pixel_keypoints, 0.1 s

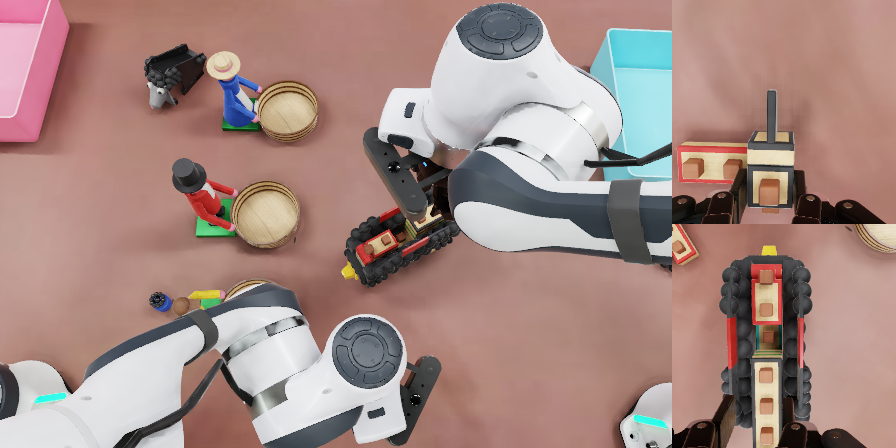R 142 -38 752, 1 36 93, -48 -82 32, 36. L 35 246 815, 2 35 93, -50 81 -30, 32. Camera 896, -2 -36 -93

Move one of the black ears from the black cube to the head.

R623417433605496445592453442 L523718484518736492524719480
